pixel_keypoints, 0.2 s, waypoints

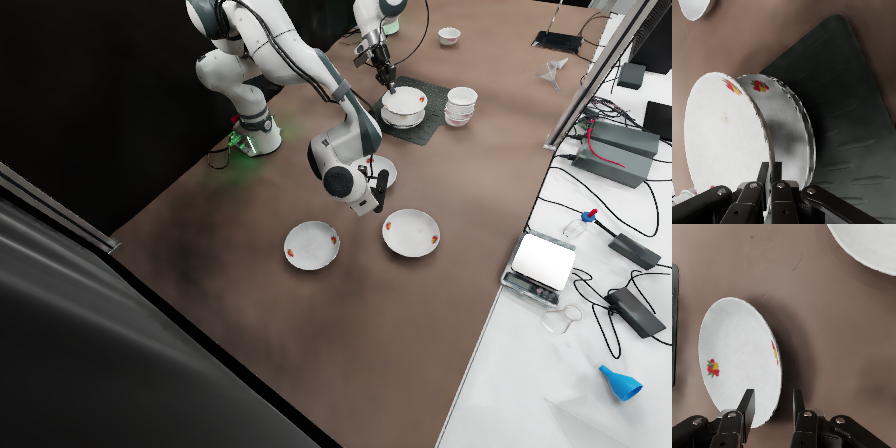R 89 -119 1012, 23 -7 97, -19 97 12, 34. L 229 -554 1254, 39 87 30, -36 -16 92, 5. Camera 860, -8 -55 -83

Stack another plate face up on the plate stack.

R523448553531440547528459546 L544272524553315520555314529
